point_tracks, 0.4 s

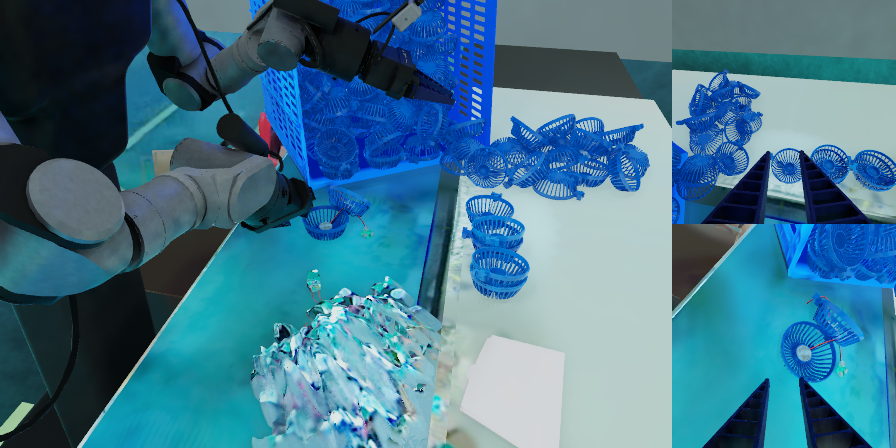R -70 -10 976, 20 13 97, 90 -40 -13, 30. L 184 -209 919, 94 31 14, -5 55 -83, 30. Camera 599, 0 -83 -55
0: (274.2, 207.0, 0.860)
1: (282.8, 223.8, 0.980)
2: (308.4, 212.2, 0.973)
10: (380.5, 70.2, 0.902)
11: (450.3, 101.5, 0.898)
12: (446.9, 90.6, 0.940)

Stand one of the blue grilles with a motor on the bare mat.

0: (276.5, 206.2, 0.868)
1: (283.9, 223.5, 0.987)
2: (309.1, 211.5, 0.981)
10: (380.5, 70.1, 0.902)
11: (450.3, 101.5, 0.898)
12: (446.9, 90.5, 0.940)
